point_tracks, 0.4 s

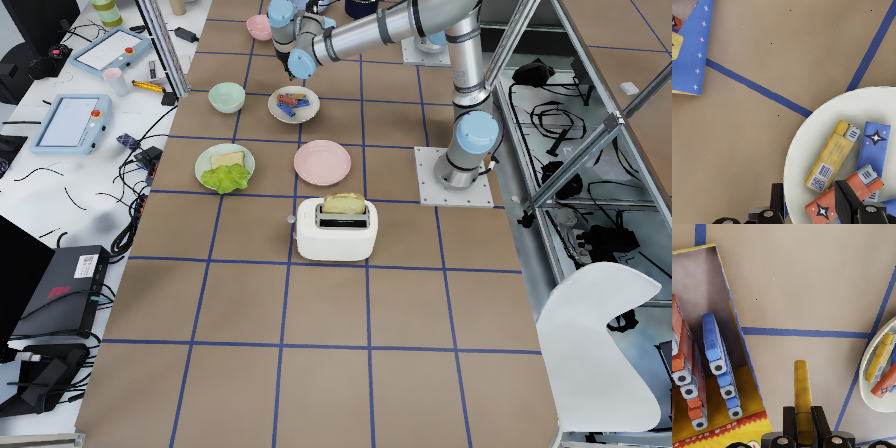R -114 -753 1374, -31 75 59, 21 66 -72, 12. L -169 -554 1297, -4 14 99, 45 88 -11, 37. Camera 999, 5 -49 -87
0: (315.1, -4.3, 1.304)
1: (306.0, 29.3, 1.386)
2: (307.2, 31.5, 1.363)
10: (286.8, 52.8, 1.178)
11: (293.3, 79.6, 1.294)
12: (286.5, 66.6, 1.300)

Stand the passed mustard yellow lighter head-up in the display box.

0: (317.1, -9.5, 1.312)
1: (308.3, 23.8, 1.397)
2: (309.3, 25.6, 1.384)
10: (283.4, 50.8, 1.179)
11: (287.5, 81.6, 1.287)
12: (285.7, 68.4, 1.302)
